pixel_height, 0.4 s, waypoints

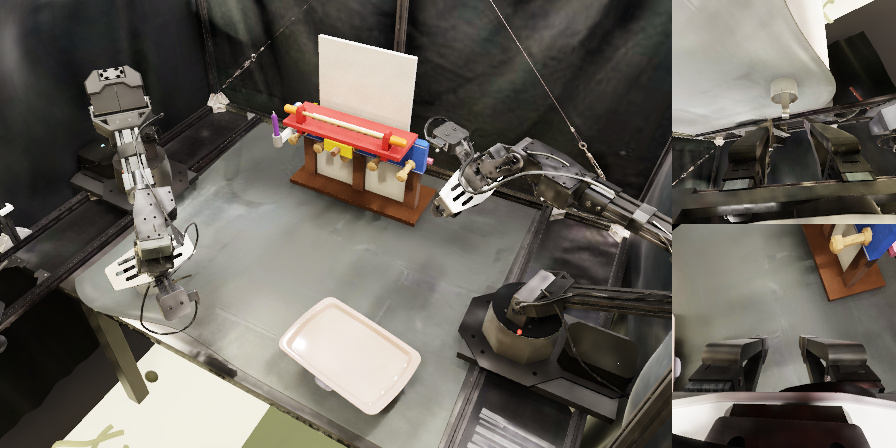R 197 641 746, -39 82 42, 71 -2 70, 29. L -361 750 694, -36 80 49, -79 1 -61, 41. Camera 855, 0 68 74, 100 0 0

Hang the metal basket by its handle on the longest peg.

R441207214500500500501 L147269097499500502501
